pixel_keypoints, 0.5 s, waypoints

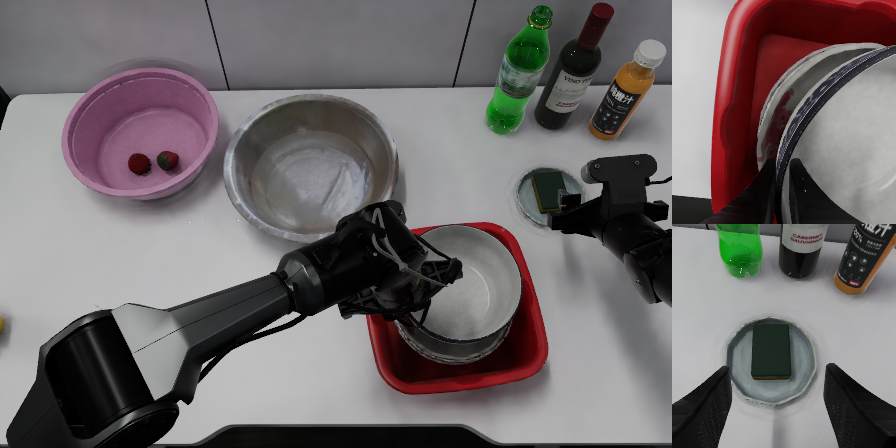R 346 -39 827, 0 -38 92, 99 -10 -4, 57. L 87 99 748, 20 36 91, 94 -35 -7, 8. Camera 846, -2 -45 -89

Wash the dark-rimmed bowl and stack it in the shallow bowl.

R786509500718462500778454500 L560588519575627516557636515
